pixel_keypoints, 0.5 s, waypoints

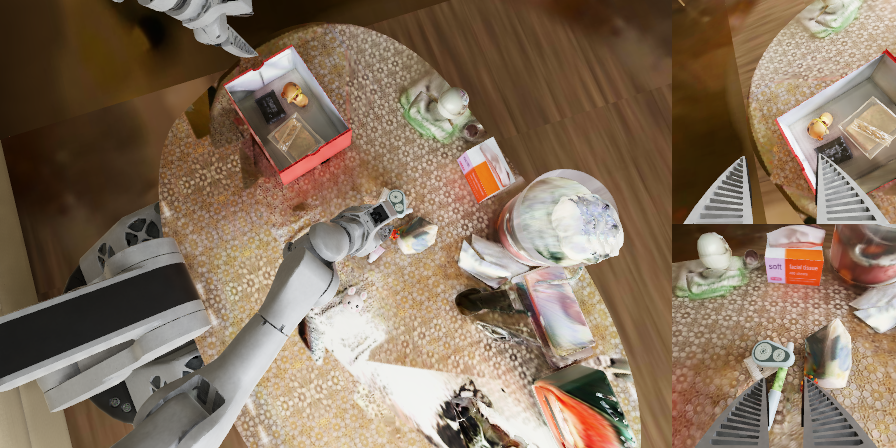R 110 -10 1041, 44 -16 89, 51 85 -10, 39. L -187 -408 954, 32 -13 94, 9 99 10, 75. Camera 1118, 1 -17 -99

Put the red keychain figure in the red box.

R526500505540469503553506503 L382190500416252500411180499
